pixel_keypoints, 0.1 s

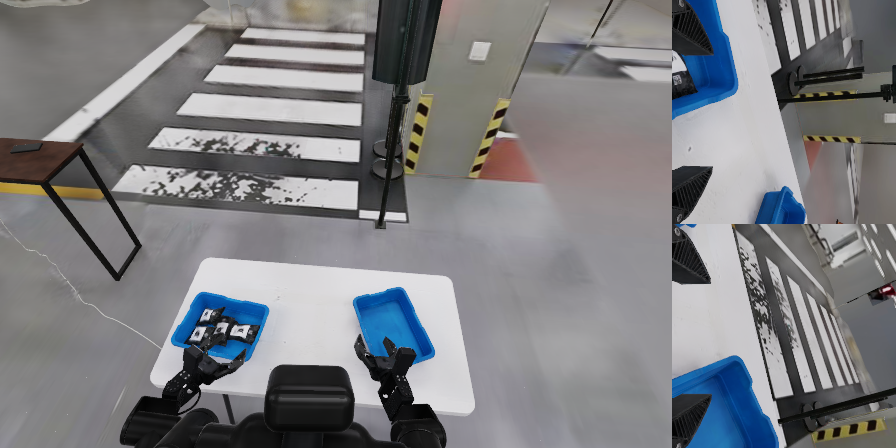R 117 376 1120, -22 -45 86, 92 21 34, 96. L -335 393 1121, 47 -34 82, 85 41 -32, 96. Camera 1293, 3 -69 -72

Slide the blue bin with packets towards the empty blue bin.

R545698510519656517547663510 L366705507406690508385660507
